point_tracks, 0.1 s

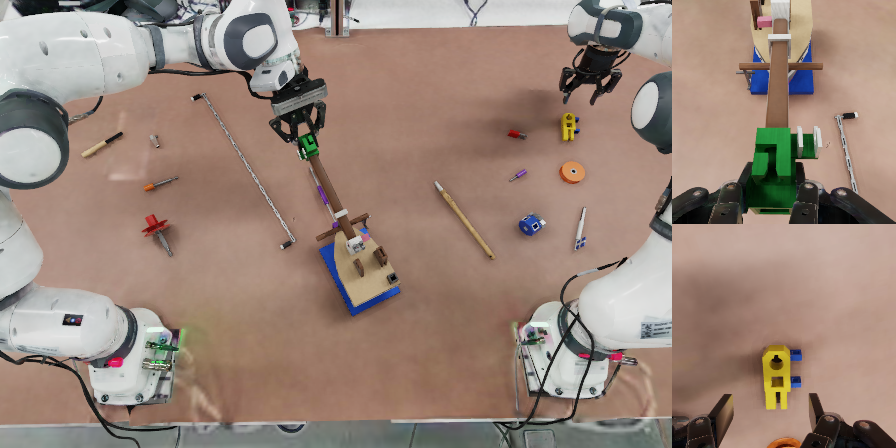R 690 -349 1130, 10 59 80, 98 10 -19, 63. L -69 -189 953, 24 73 64, -89 43 -15, 32. Camera 1042, -1 -34 -94
0: (597.3, 62.6, 1.034)
1: (563.2, 100.7, 1.138)
2: (595.2, 101.8, 1.122)
10: (291.5, 98.5, 0.876)
11: (297.3, 149.5, 0.950)
12: (316.9, 140.8, 0.957)

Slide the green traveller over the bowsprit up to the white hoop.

0: (597.3, 62.6, 1.033)
1: (563.3, 100.6, 1.138)
2: (595.2, 101.7, 1.122)
10: (292.9, 101.7, 0.875)
11: (304.8, 149.8, 0.951)
12: (312.4, 146.5, 0.954)
